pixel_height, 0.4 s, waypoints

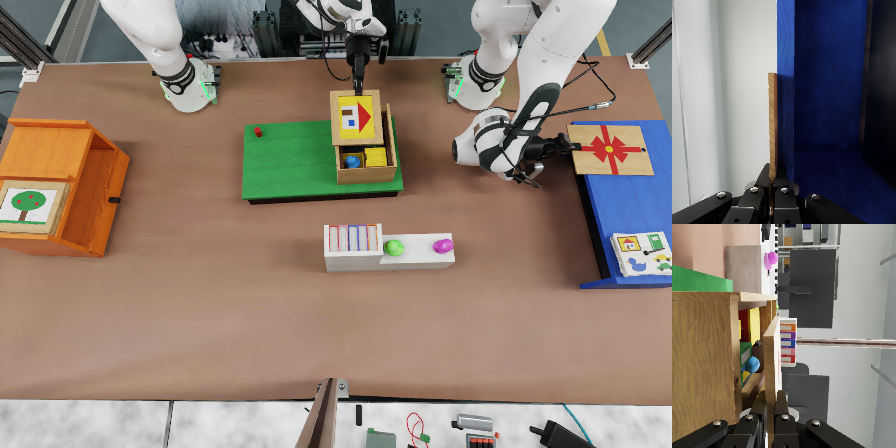R 56 838 699, -1 8 -100, 3 -100 -8, 9. L 689 877 528, 100 1 1, -1 100 0, 5. Camera 1049, -1 95 32, 100 1 0

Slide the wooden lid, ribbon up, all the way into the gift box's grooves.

R365092213500499496491 L575148172500500501495
